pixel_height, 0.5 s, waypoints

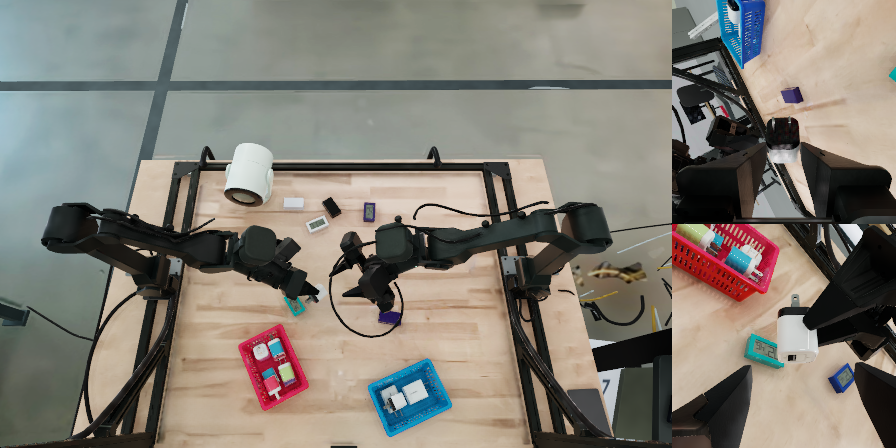R 13 866 260, -83 52 -20, -52 -58 63, 53. L -52 888 251, 82 52 -23, -40 81 43, 28. Camera 1027, 0 91 43, 100 0 0

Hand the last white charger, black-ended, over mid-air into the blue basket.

R321291134500500500501 L312290140500500500472
